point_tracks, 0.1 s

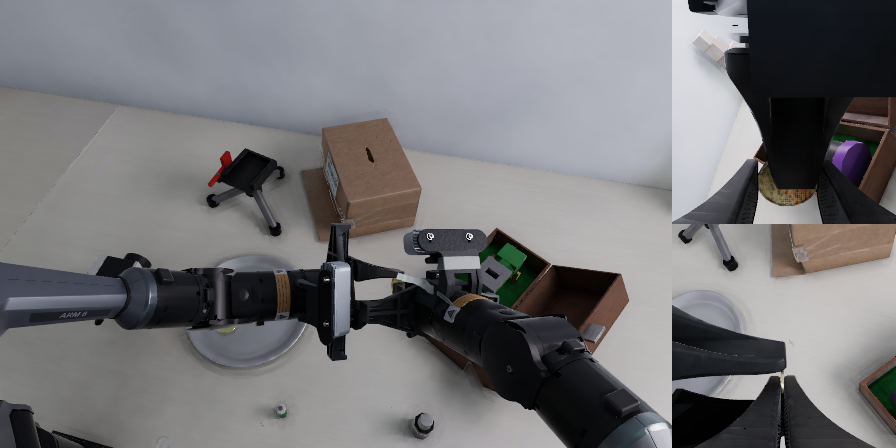R 83 84 560, -33 -8 94, 94 0 33, 0. L 69 81 563, 94 -1 34, -3 99 10, 32. Camera 688, 0 -60 -80
0: (459.2, 318.3, 0.447)
1: (395.1, 292.2, 0.556)
2: (409.8, 291.3, 0.563)
10: (298.6, 294.4, 0.523)
11: (390.4, 309.0, 0.566)
12: (392.2, 268.5, 0.561)

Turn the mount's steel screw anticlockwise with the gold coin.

0: (459.3, 317.6, 0.446)
1: (395.2, 290.6, 0.556)
2: (409.6, 289.7, 0.562)
10: (298.6, 294.5, 0.522)
11: (390.5, 307.1, 0.566)
12: (392.2, 270.6, 0.561)
